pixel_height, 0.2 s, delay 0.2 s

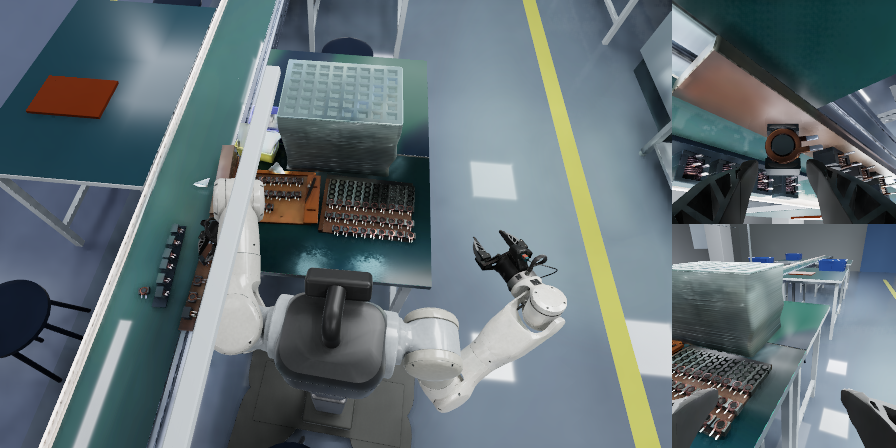R 450 984 511, -27 26 93, 96 1 28, 82. L -426 1192 545, -53 69 -49, 68 0 -73, 34. Camera 1243, 1 87 49, 100 -2 0

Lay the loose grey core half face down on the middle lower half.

L203255053502500498501
